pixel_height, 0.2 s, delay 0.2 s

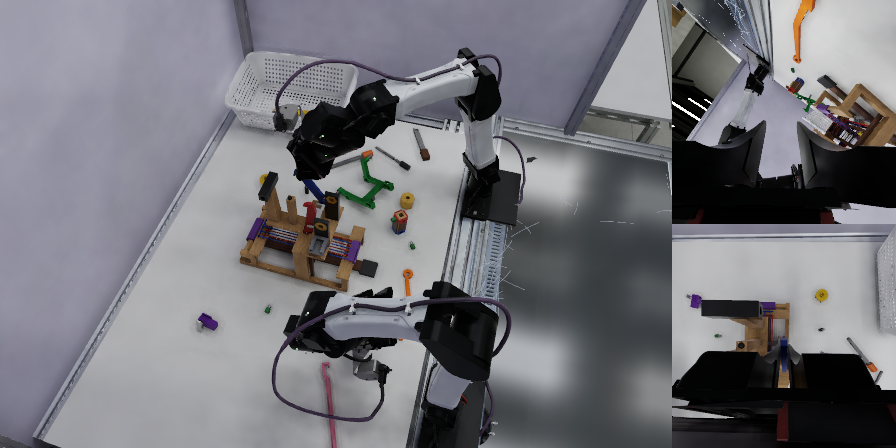R -83 842 725, -72 66 22, 28 -1 96, 8. L 83 927 466, 54 62 57, -81 57 14, 43. Camera 1074, -1 82 57, 100 1 0

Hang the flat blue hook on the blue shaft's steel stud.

R294180231499501503492 L379296147500500500501
